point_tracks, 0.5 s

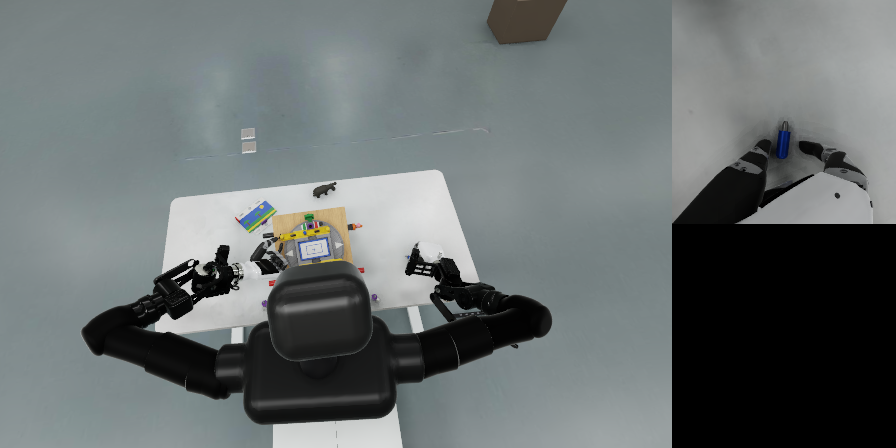R 270 121 1241, -43 29 85, 24 -88 42, 26, tips -3 143 198, -3 171 212, -20 118 166, -41 123 160, -62 131 156. L -180 55 1087, 48 -80 37, 40 58 71, 24, tips 13 120 201, 14 165 216, 27 115 170, 49 119 164, 70 124 158. Camera 1151, -1 -49 -87
0: (433.9, 250.0, 1.138)
1: (410.5, 263.6, 1.231)
2: (412.3, 251.9, 1.250)
3: (-0.003, 0.143, 0.198)
4: (-0.003, 0.171, 0.212)
5: (-0.020, 0.118, 0.166)
6: (-0.041, 0.123, 0.160)
7: (-0.062, 0.131, 0.156)
10: (257.1, 274.1, 1.043)
11: (282.1, 245.3, 1.103)
12: (274.8, 237.7, 1.072)
13: (0.013, 0.120, 0.201)
14: (0.014, 0.165, 0.216)
15: (0.027, 0.115, 0.170)
16: (0.049, 0.119, 0.164)
17: (0.070, 0.124, 0.158)

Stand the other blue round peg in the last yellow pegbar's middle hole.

0: (434.1, 250.1, 1.139)
1: (411.2, 260.5, 1.237)
2: (411.9, 255.3, 1.245)
3: (-0.003, 0.147, 0.195)
4: (-0.004, 0.162, 0.211)
5: (-0.019, 0.118, 0.166)
10: (257.1, 274.1, 1.042)
11: (282.6, 245.8, 1.105)
12: (274.4, 237.3, 1.070)
13: (0.013, 0.121, 0.201)
